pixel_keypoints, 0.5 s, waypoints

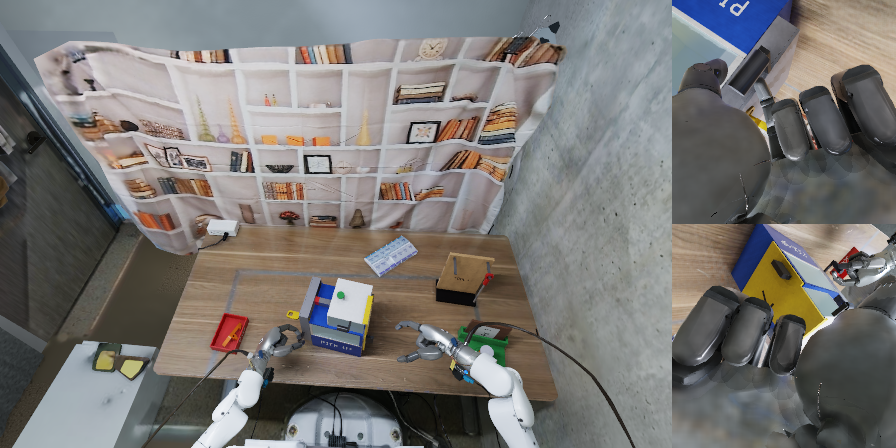R 200 368 1052, -73 51 45, -9 59 -80, 93, tips -71 -102 236, -71 -215 237, -21 -135 138, -1 -137 134, 13 -143 127. L -127 406 1242, 82 19 54, -43 -43 79, 30, tips -64 145 218, -63 185 218, -33 154 123, -15 157 118, 1 164 112. Camera 1343, -1 -64 -77

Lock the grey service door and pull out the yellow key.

R600661500565657503567710496t500499500i500500500 L421663491452660490457677480i500499500
